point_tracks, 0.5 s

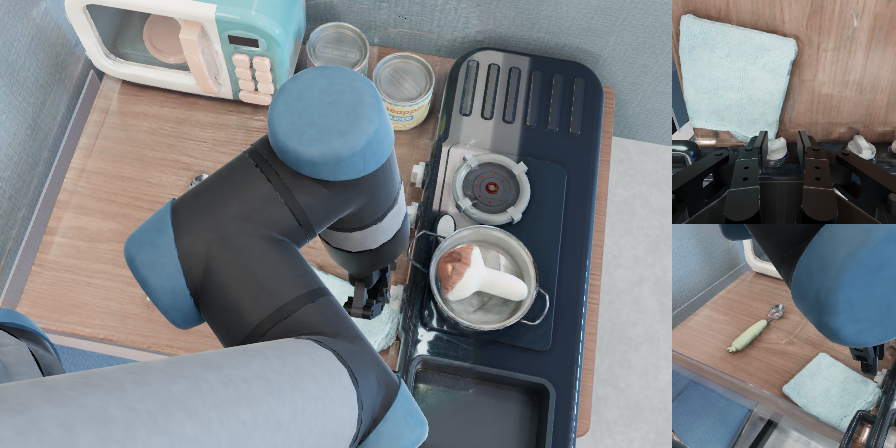R 43 51 741, 17 41 90, 20 -91 37, 28. Camera 758, 0 -37 -93
0: (364.1, 226.2, 0.634)
1: (376.3, 299.6, 0.732)
2: (385.2, 253.7, 0.750)

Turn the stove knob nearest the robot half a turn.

0: (362.9, 236.8, 0.641)
1: (375.1, 307.8, 0.740)
2: (384.0, 261.9, 0.757)
